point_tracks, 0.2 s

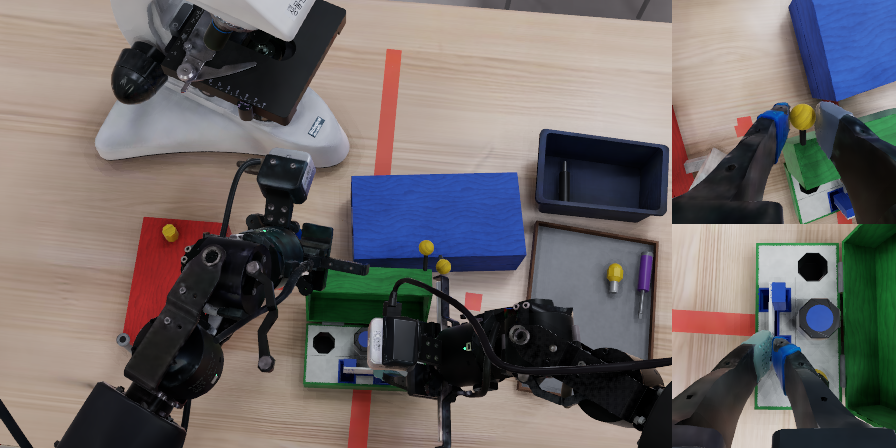R 50 150 840, -63 25 74, 4 -94 35, 2. L -23 20 842, 32 -11 94, 94 17 -30, 16. Camera 890, 0 -35 -94
0: (471.2, 354.6, 0.751)
1: (383.9, 380.1, 0.836)
2: (384.4, 359.2, 0.844)
10: (267.1, 260.6, 0.729)
11: (330.0, 246.0, 0.837)
12: (298.1, 240.0, 0.848)

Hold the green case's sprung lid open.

0: (469.3, 355.6, 0.756)
1: (382.6, 380.1, 0.841)
2: (383.1, 360.9, 0.848)
10: (267.3, 260.6, 0.730)
11: (323.1, 244.6, 0.839)
12: (305.2, 241.2, 0.845)
